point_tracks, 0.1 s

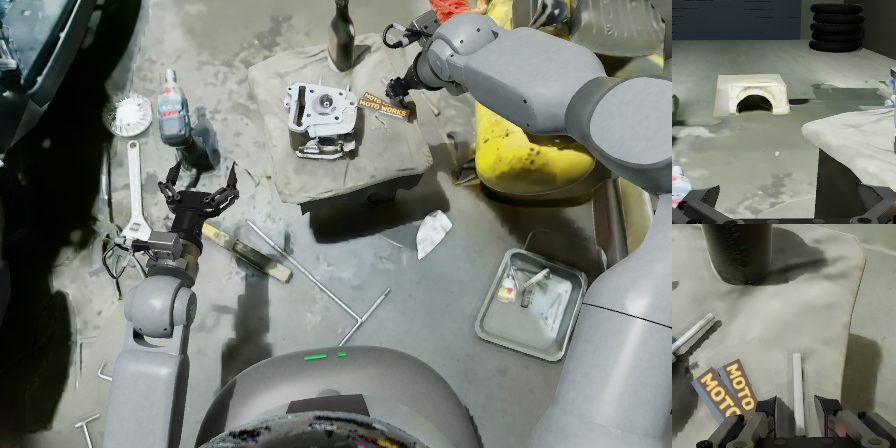R 117 -269 1035, -25 -4 97, 82 -55 18, 27. L -237 -115 947, 9 -82 56, 100 8 -5, 97. Camera 1252, 0 -31 -95
0: (417.6, 77.0, 0.918)
1: (384.6, 96.8, 1.030)
2: (402.9, 85.3, 1.039)
10: (191.4, 214.5, 0.880)
11: (238.9, 164.2, 0.944)
12: (176.9, 159.6, 0.950)

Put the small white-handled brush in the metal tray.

0: (418.5, 77.7, 0.921)
1: (390.6, 94.2, 1.035)
2: (398.4, 89.1, 1.039)
